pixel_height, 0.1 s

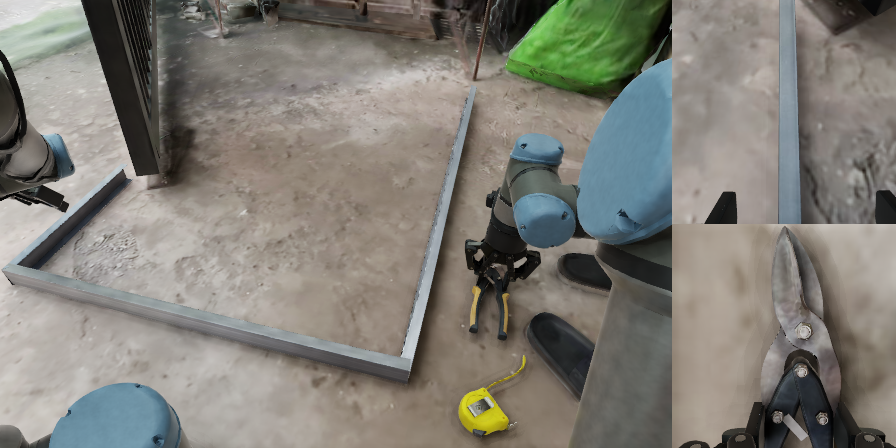R 314 685 603, 0 100 0, 96 0 -26, 46. L -625 598 751, 13 86 49, 96 0 -26, 87. Camera 706, 0 66 75, 100 1 0

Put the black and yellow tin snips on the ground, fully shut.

R492283018500500500460 L049205109500500500501
